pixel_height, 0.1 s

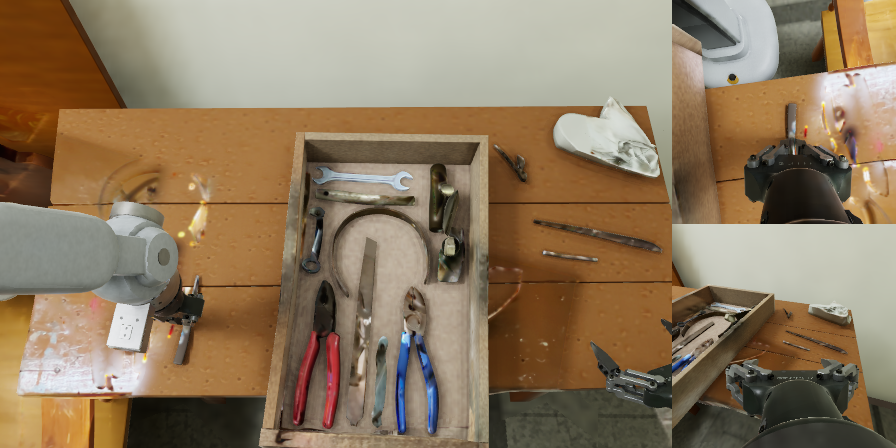R 390 824 199, -24 57 79, 96 0 29, 102. L -227 929 236, 0 100 0, -99 0 13, 12. Camera 943, 0 92 40, 100 0 0

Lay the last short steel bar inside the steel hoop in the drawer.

L186323015500500500488
